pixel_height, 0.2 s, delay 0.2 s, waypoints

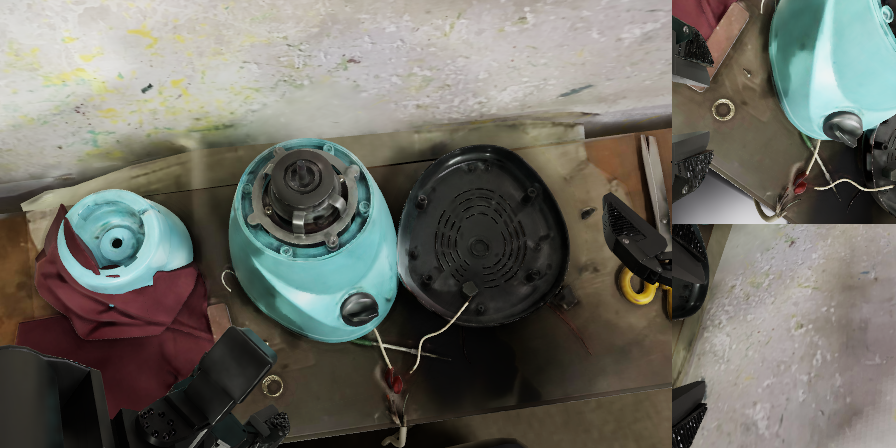R 326 612 288, -45 25 86, 88 -2 47, 82. L -93 729 62, 28 91 31, 73 1 -68, 42. Camera 806, 0 94 35, 100 0 0

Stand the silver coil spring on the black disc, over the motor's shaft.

L258393068499499500501
